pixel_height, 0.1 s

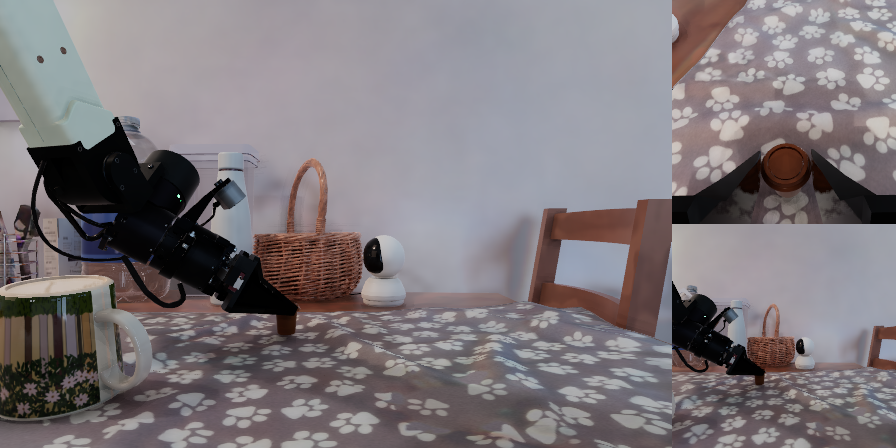R -59 89 498, 81 50 29, 34 0 -94, 30. Camera 131, 0 0 100, 100 1 0

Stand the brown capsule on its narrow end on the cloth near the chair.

R283312034500500500489
